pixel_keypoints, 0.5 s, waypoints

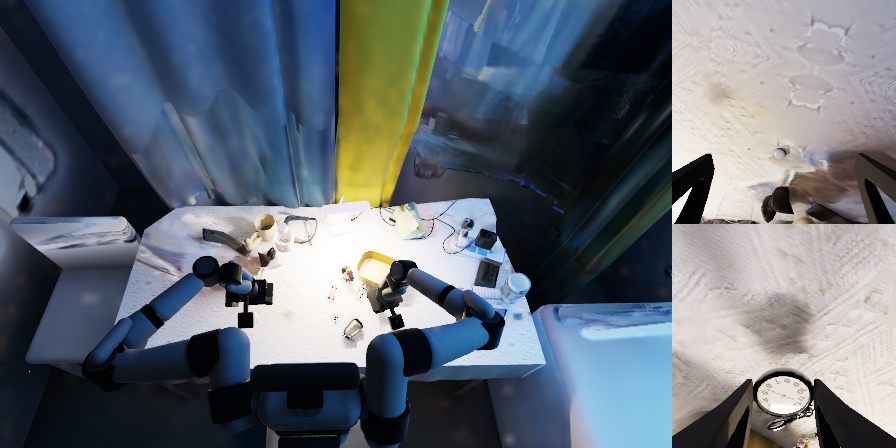R 154 282 1289, -1 55 83, -94 27 -19, 37. L -252 238 1156, -2 55 83, -100 4 -6, 89. Camera 1267, 1 -55 -83

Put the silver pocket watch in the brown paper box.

R551593481549614479543616485 L411591500
